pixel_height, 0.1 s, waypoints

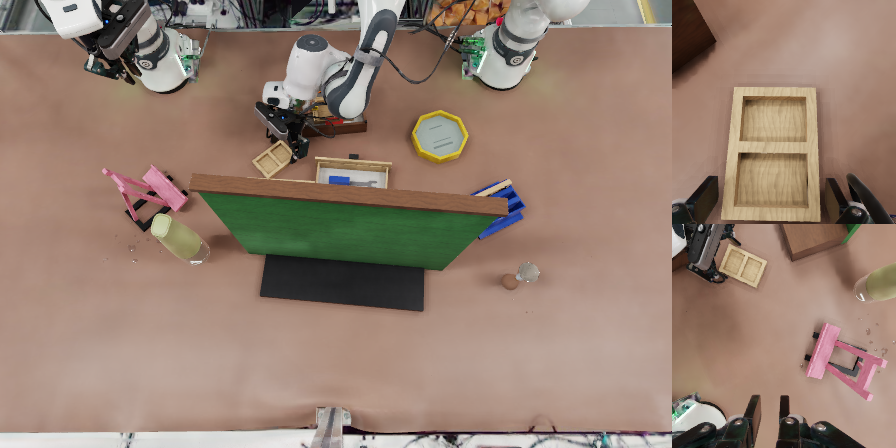R -432 662 564, 0 100 0, -39 -1 -92, 17. L -171 1030 593, -31 91 -28, -66 1 75, 85. Camera 1042, -1 94 34, 100 2 0

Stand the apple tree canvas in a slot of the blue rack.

R131074380500500500499 L283152010500500500501
